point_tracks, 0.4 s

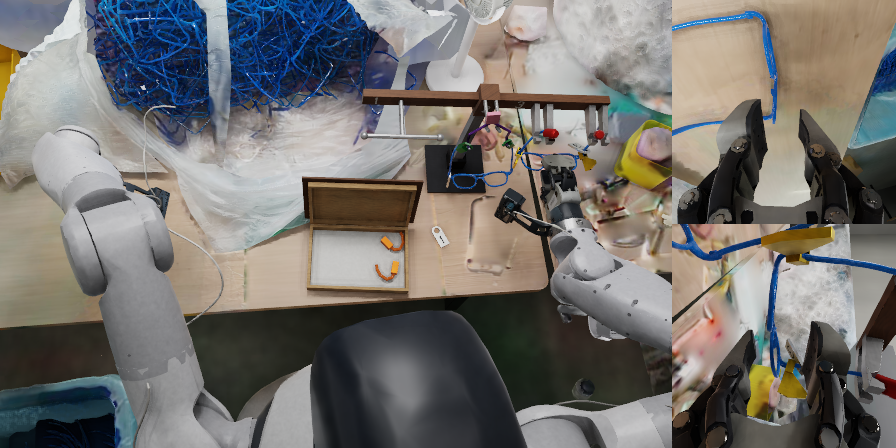R 428 -116 1104, -3 -83 55, 4 -55 -83, 44. L -438 24 1116, 0 53 85, 1 85 -53, 28. Camera 1144, 0 -34 -94
0: (566.0, 215.3, 1.038)
1: (544.9, 175.7, 1.131)
2: (556.6, 155.1, 1.078)
10: (96.6, 202.6, 1.014)
11: (115.9, 246.4, 1.103)
12: (120.8, 225.9, 1.129)

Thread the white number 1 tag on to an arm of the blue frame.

0: (570.1, 229.7, 1.021)
1: (548.2, 188.3, 1.114)
2: (560.5, 167.8, 1.060)
10: (96.5, 202.6, 1.014)
11: (115.8, 246.7, 1.103)
12: (120.8, 225.6, 1.129)
